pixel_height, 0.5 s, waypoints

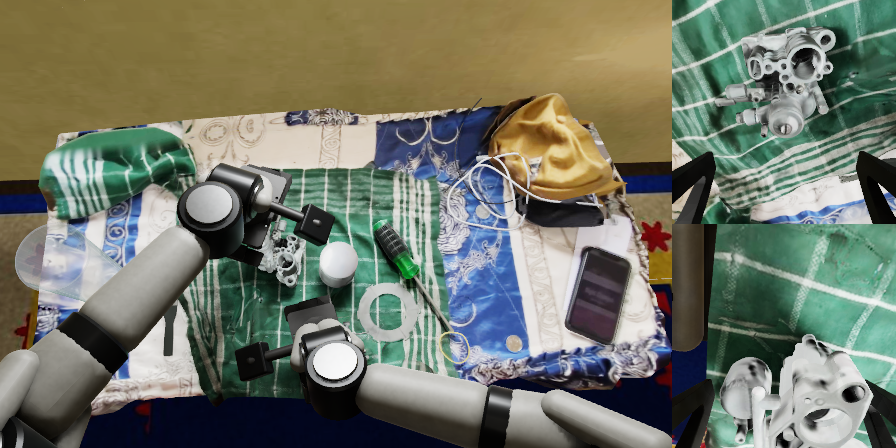R 16 841 113, 0 100 -2, -26 2 97, 89. L -76 765 281, 0 100 0, -31 0 -95, 89. Camera 881, 5 93 36, 100 -5 0

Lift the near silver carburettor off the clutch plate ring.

R316355039501500500466 L256229116500500500500
